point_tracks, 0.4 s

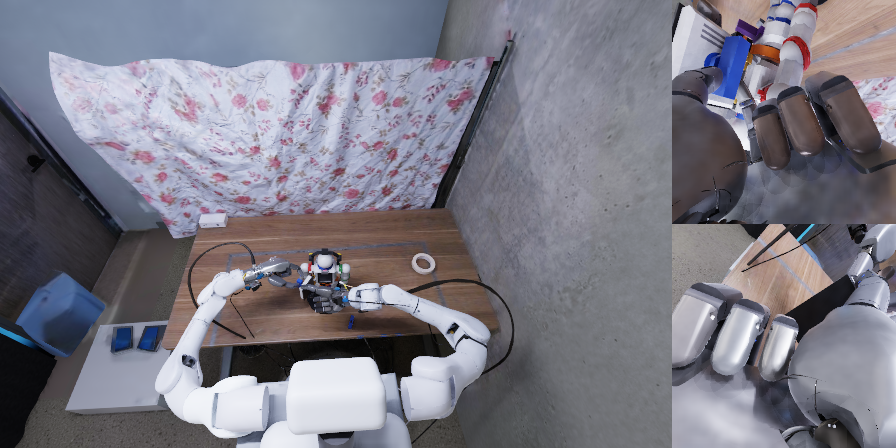R -124 274 1137, -100 -1 -1, 1 -64 -77, 77, tips -55 -113 238, -59 -206 243, -20 -140 138, -1 -142 133, 16 -149 128. L -143 233 1159, 64 67 38, 39 -71 59, 10, tips -79 152 209, -80 176 215, -43 152 124, -25 150 119, -8 162 111. Camera 1284, 1 -65 -76
0: (335.0, 294.6, 1.138)
1: (305.0, 300.0, 1.174)
2: (303.2, 288.8, 1.099)
3: (-0.055, -0.113, 0.238)
4: (-0.059, -0.206, 0.243)
5: (-0.020, -0.140, 0.138)
6: (-0.001, -0.142, 0.133)
7: (0.016, -0.149, 0.128)
10: (278.5, 264.0, 1.113)
11: (301.7, 279.7, 1.168)
12: (298.2, 285.8, 1.150)
13: (-0.079, 0.152, 0.209)
14: (-0.080, 0.176, 0.215)
15: (-0.043, 0.152, 0.124)
16: (-0.025, 0.150, 0.119)
17: (-0.008, 0.162, 0.111)

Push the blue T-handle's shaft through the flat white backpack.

0: (335.0, 294.6, 1.138)
1: (304.6, 297.7, 1.158)
2: (303.6, 291.3, 1.115)
10: (279.3, 264.5, 1.111)
11: (302.0, 281.2, 1.163)
12: (299.7, 285.3, 1.151)
13: (-0.079, 0.152, 0.210)
